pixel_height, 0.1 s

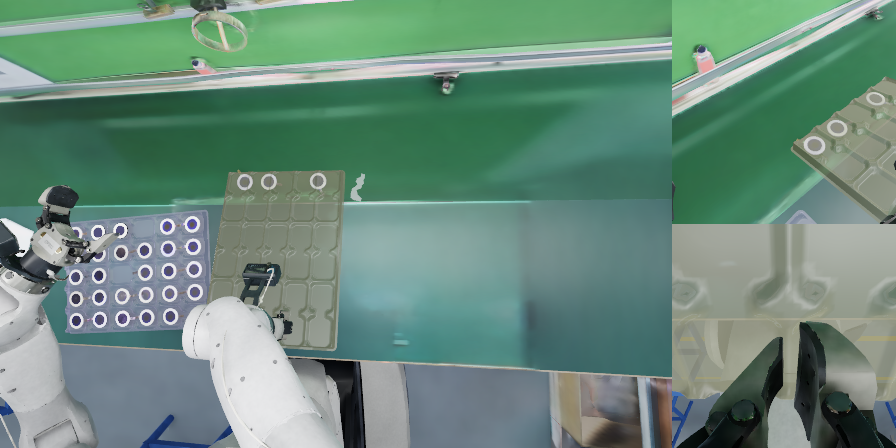R -229 713 -169, 0 99 -16, 100 0 -1, 5. L -516 534 69, 64 11 76, 77 0 -64, 126. Camera 835, -15 99 6, 99 15 0

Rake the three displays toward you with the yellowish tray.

R277331120500500500497 L094207301500500500500
